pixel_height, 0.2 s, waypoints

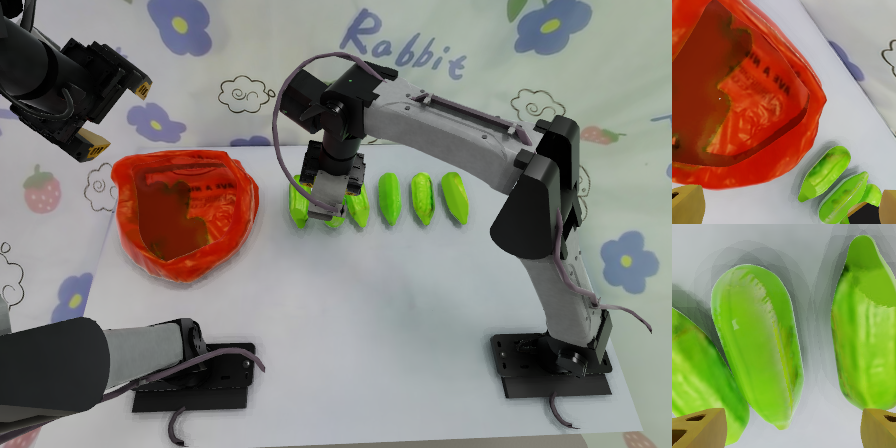R 5 541 355, -11 99 9, -98 -12 14, 54. L -269 330 318, -1 89 45, 59 -36 72, 69. Camera 640, 3 89 45, 100 -3 0

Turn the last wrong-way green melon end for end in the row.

R329187095499500500499 L117116310500500500501
